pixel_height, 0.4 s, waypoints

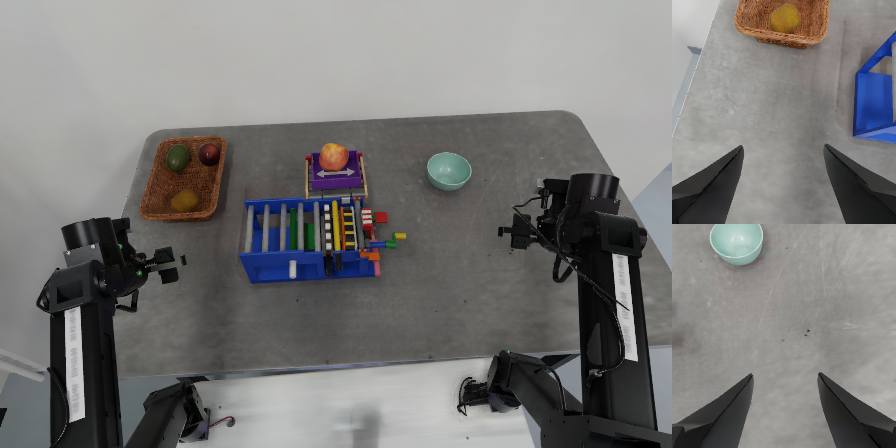R 366 630 404, 7 83 56, 99 0 -12, 50. L -359 643 345, -13 81 57, 97 0 22, 61. Camera 865, -1 82 57, 100 1 0

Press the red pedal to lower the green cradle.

done
